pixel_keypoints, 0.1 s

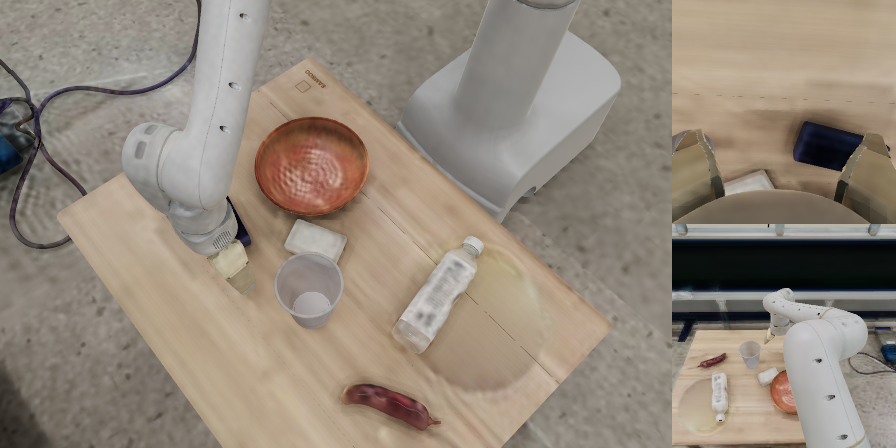R -191 53 876, -2 47 88, -70 -64 33, 148. Camera 888, 0 -45 -89

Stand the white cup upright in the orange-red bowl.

R367492489412592493354500487
